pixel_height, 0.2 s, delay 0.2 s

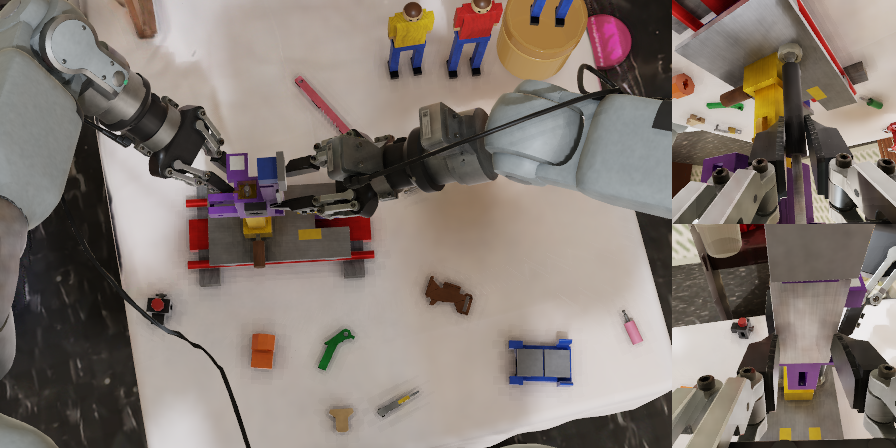R -63 1162 327, -86 52 -4, -5 -1 100, 34. L -114 1240 353, 62 71 -32, 44 1 90, 13. Camera 1359, 0 97 24, 100 0 0

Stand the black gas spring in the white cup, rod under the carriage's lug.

R280192193500500499466 L240188119499500499512
